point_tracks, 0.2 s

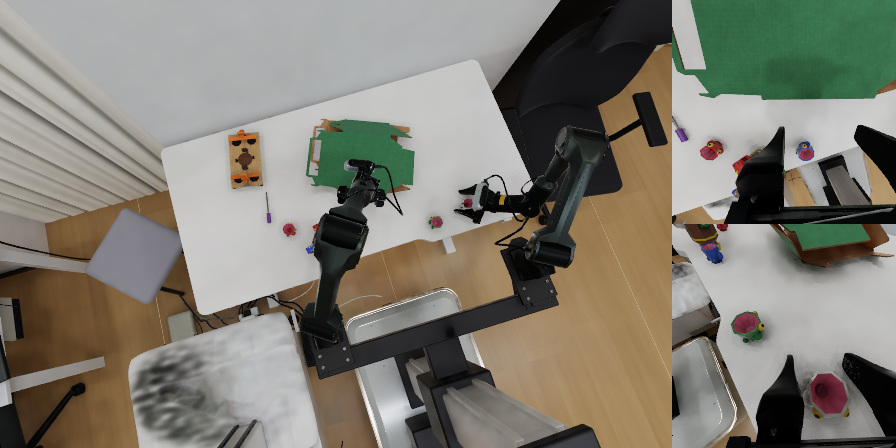R 427 -77 1273, -73 -7 68, 29 -93 21, 64. L 76 -78 1172, 0 10 99, 100 8 -1, 86. Camera 1255, 0 -21 -98
0: (496.0, 202.8, 1.191)
1: (457.6, 212.9, 1.264)
2: (463.0, 190.6, 1.282)
10: (362.5, 192.0, 1.053)
11: (376.8, 200.6, 1.171)
12: (343.2, 197.8, 1.173)

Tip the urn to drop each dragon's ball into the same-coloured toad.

0: (497.2, 202.9, 1.188)
1: (458.6, 213.0, 1.261)
2: (464.0, 190.6, 1.279)
10: (362.5, 192.0, 1.053)
11: (376.7, 200.6, 1.171)
12: (343.3, 197.8, 1.173)
